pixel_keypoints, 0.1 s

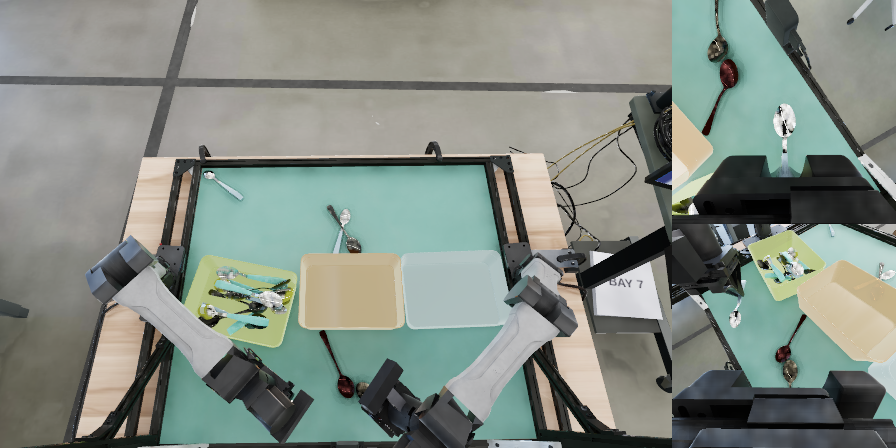R 93 375 830, -55 1 83, 60 -69 40, 36. L -163 349 869, 17 51 84, -58 74 -33, 9. Camera 1019, -1 -42 -91

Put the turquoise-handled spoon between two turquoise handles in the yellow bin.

R592814524545790525559759520 L406721500423744502429732498
